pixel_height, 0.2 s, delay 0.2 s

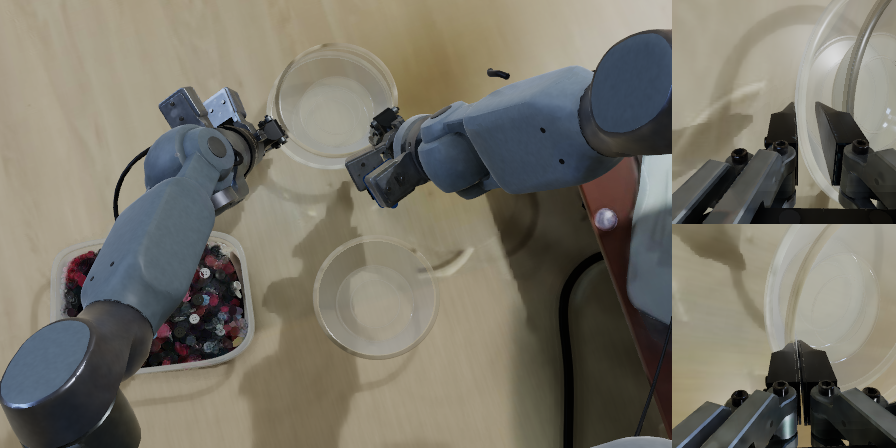R 49 1355 493, -30 88 37, -52 -47 71, 2. L -76 1382 508, 29 85 43, 79 -47 40, 14. Camera 1428, 0 96 27, 100 0 0

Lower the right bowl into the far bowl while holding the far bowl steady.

R373142072500500500498 L273138067500500500502
